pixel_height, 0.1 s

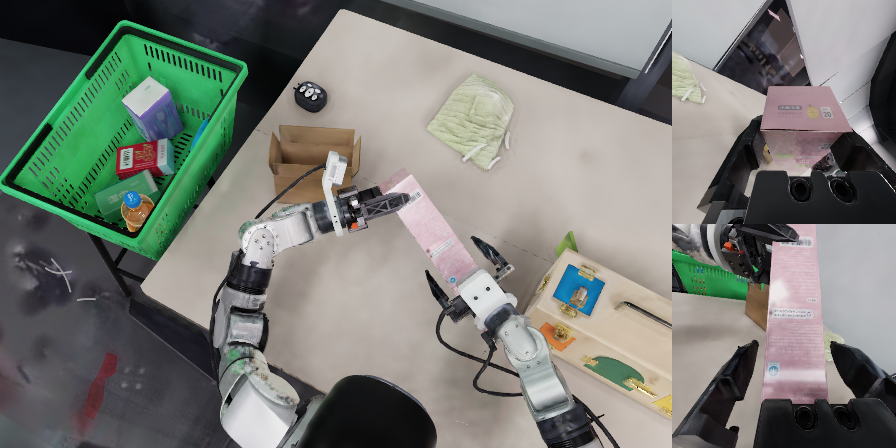R 176 874 377, -47 18 86, 78 -36 50, 78. L 96 812 458, 96 -12 25, 7 -76 -65, 56. Camera 1060, 0 89 45, 100 0 0

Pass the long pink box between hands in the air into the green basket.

R462271186499501499501 L400191251501499498459
